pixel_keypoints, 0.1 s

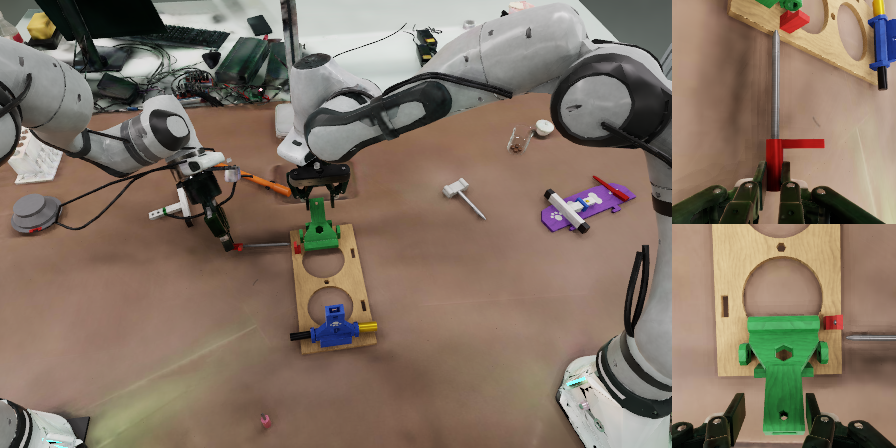R -38 -48 1015, 2 70 72, -99 11 -8, 54. L -253 48 1013, 38 91 19, 13 15 -98, 15. Camera 857, 0 -62 -79

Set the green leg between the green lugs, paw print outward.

R478414518495471515467475515 L372461500393531507394529493
